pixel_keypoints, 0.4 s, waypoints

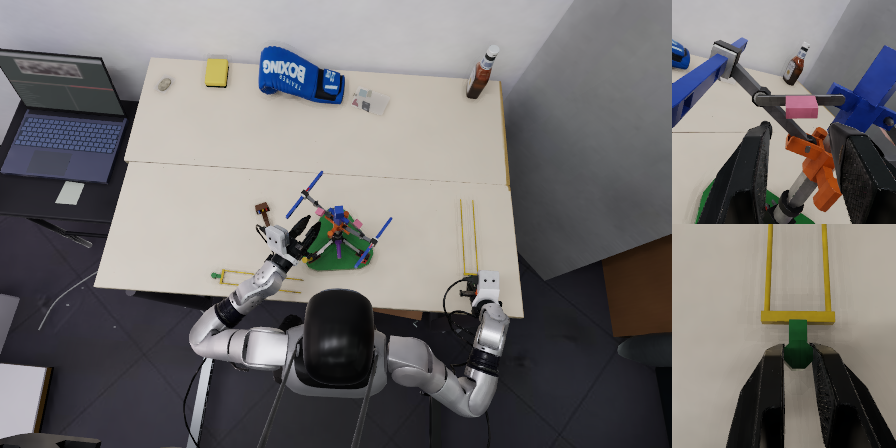R 373 162 1047, 2 -41 91, 100 3 0, 15. L -57 -4 922, 57 -78 26, 74 35 -58, 32. Camera 1079, 1 -33 -94

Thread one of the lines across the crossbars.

R658635459635592463643592464 L446568500487518496469500492
